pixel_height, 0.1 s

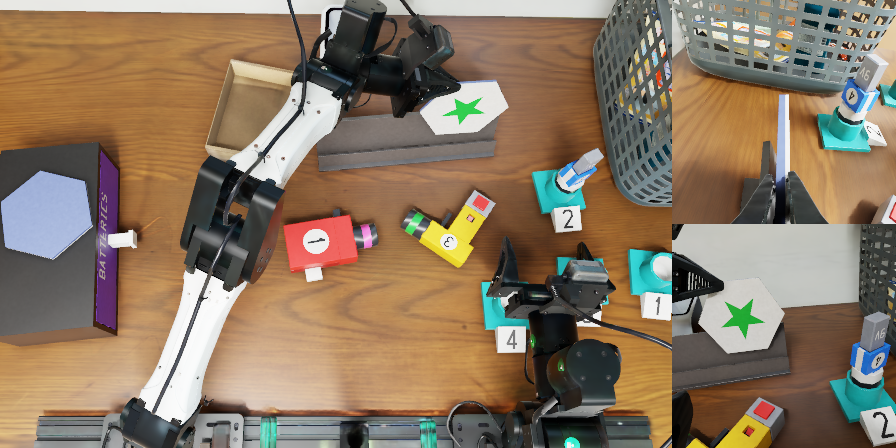R 290 718 216, 4 8 100, 100 4 -4, 98. L 187 736 478, 95 30 4, 8 -13 -99, 7. Camera 900, 2 94 33, 100 -2 0

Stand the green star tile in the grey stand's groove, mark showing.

R543249182 L447095146498498502493
